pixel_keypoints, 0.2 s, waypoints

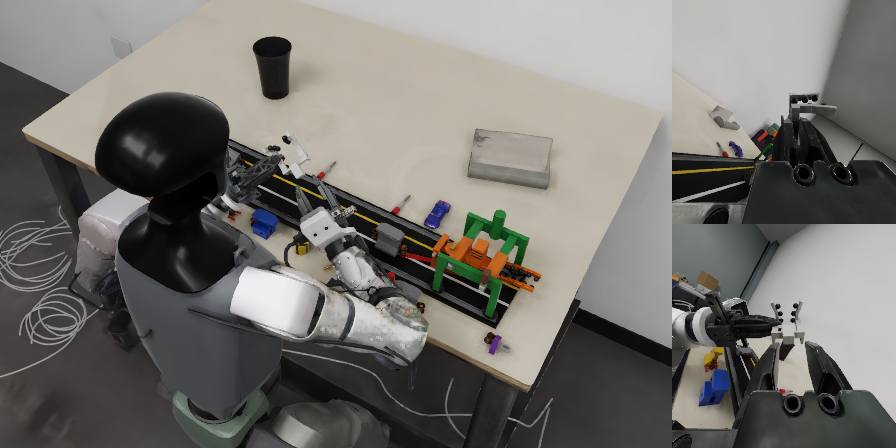R -45 -61 1113, -45 -85 26, 83 -51 -21, 27. L -98 -108 1139, 82 -53 -22, -24 3 -97, 7. Camera 923, 0 -68 -73

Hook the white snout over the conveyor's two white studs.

R504539500460455498480435500 L386460500440403503444404497
